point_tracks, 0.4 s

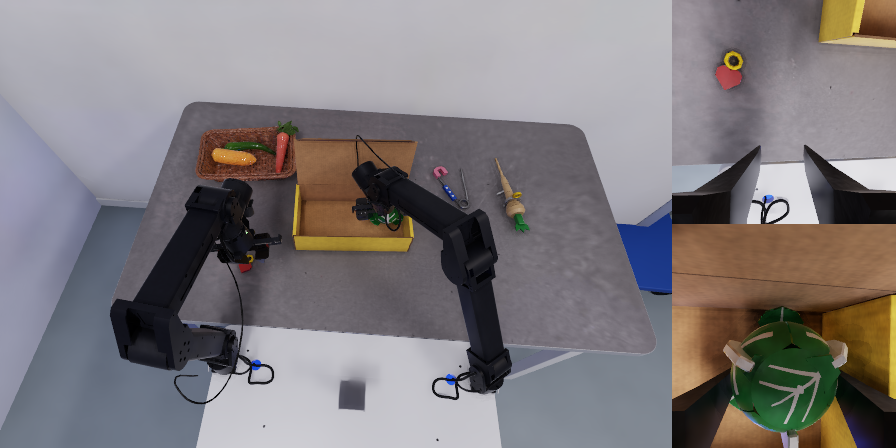R 143 -34 1084, 20 17 96, 98 -10 -18, 78. L -189 85 893, 17 51 85, 98 -12 -13, 35. Camera 957, 2 -50 -86
0: (383.0, 202.2, 0.969)
1: (369.2, 213.7, 1.093)
2: (403.9, 210.1, 1.075)
10: (234.6, 235.8, 0.792)
11: (266.2, 259.3, 0.890)
12: (243.6, 261.7, 0.897)

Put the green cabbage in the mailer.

0: (382.3, 203.4, 0.974)
1: (370.1, 215.2, 1.097)
2: (401.0, 211.9, 1.082)
10: (234.7, 235.8, 0.792)
11: (266.5, 259.3, 0.890)
12: (243.3, 261.8, 0.897)
